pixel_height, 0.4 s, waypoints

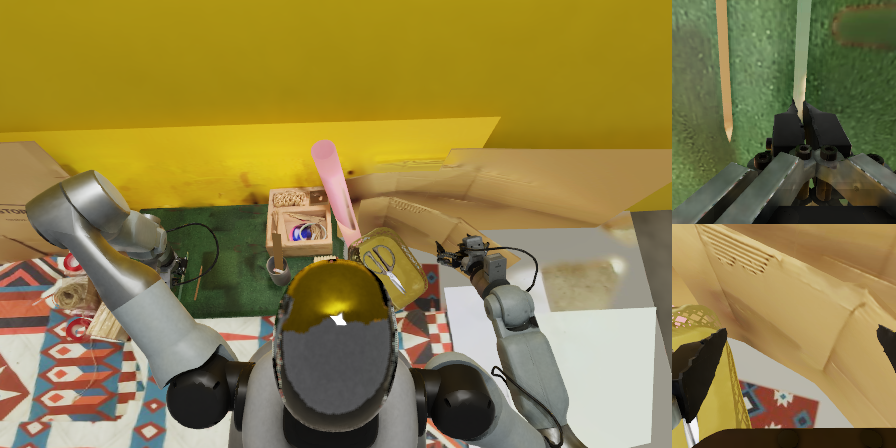R 354 1085 407, -19 60 78, 97 -1 24, 92. L -450 1214 332, -1 100 0, -100 -1 3, 4. Camera 1232, 2 92 38, 100 -2 0

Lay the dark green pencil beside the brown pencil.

L183274013500501500517
